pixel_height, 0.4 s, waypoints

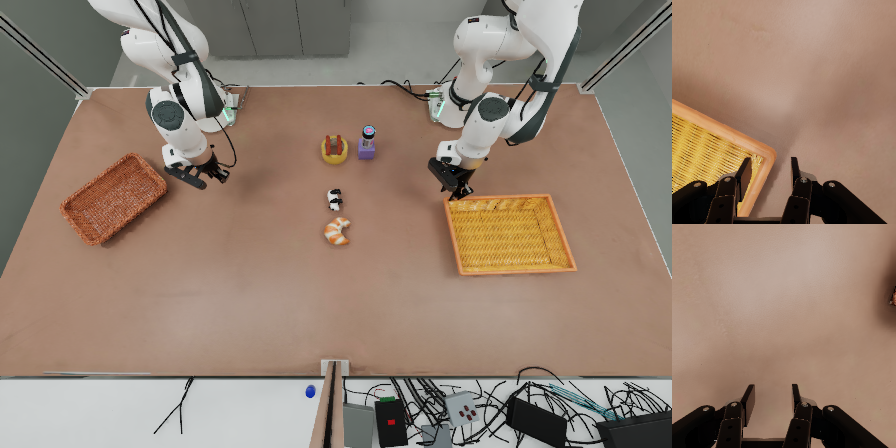R -442 832 472, -13 99 8, -90 -15 41, 41. L 392 849 410, 5 98 -17, -44 18 88, 43. Camera 938, -1 94 33, 100 1 0

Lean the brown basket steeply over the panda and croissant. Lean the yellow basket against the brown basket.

R168195113504516507501 L500186110487544493499
